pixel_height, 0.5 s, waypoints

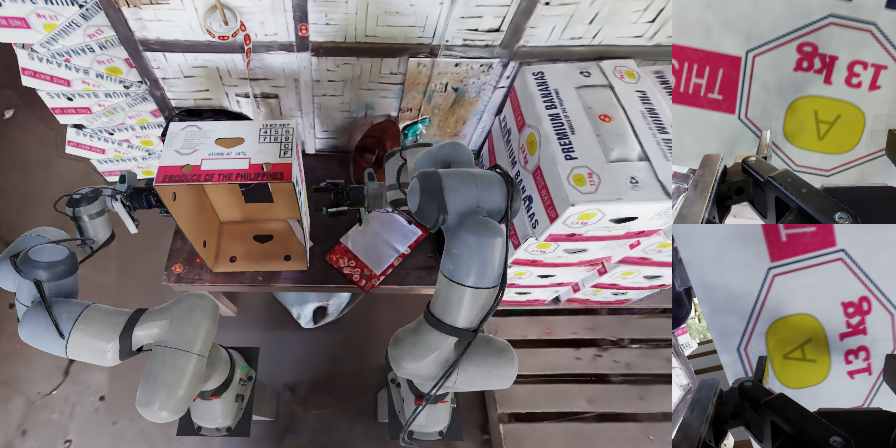R -76 1023 649, -100 -1 -6, 6 -26 -96, 88. L -485 1027 658, 100 -2 1, 2 97 -25, 87. Camera 1293, 0 88 48, 100 0 0

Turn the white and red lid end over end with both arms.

R301199271500502500500 L198199267500503501501
